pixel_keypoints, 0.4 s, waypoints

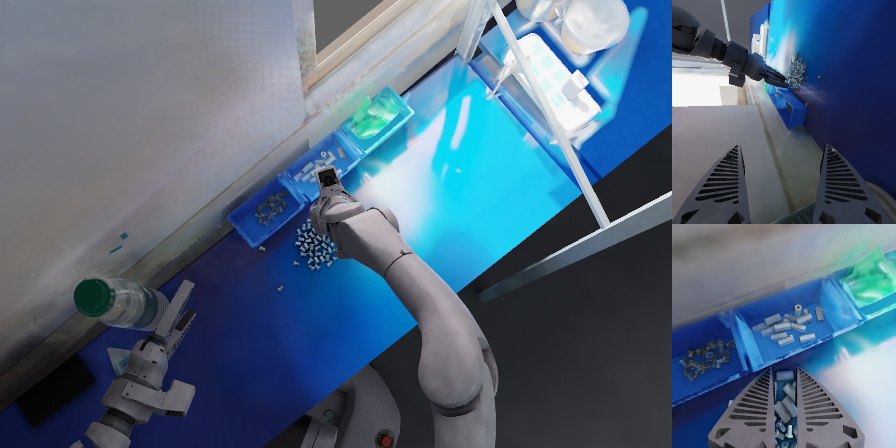R -17 -45 1416, -12 -16 98, 95 -29 7, 33. L -282 148 1241, 35 -76 54, -16 52 84, 119. Camera 1393, 0 -22 -98

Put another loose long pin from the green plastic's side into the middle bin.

R498479500484471500501464499
